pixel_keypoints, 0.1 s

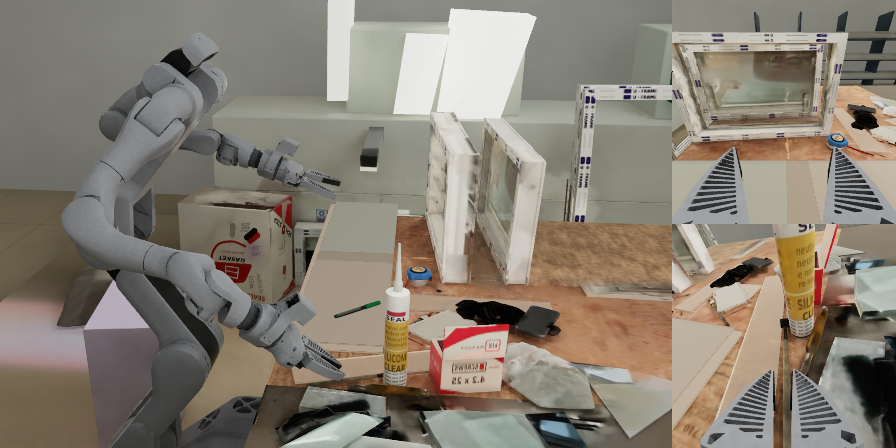R 1 308 1499, 70 52 49, 23 48 -85, 22. L -2 -104 2129, 93 36 3, -10 35 -93, 119. Camera 840, 0 -94 -34

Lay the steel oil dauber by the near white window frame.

R456683499495709500501731497
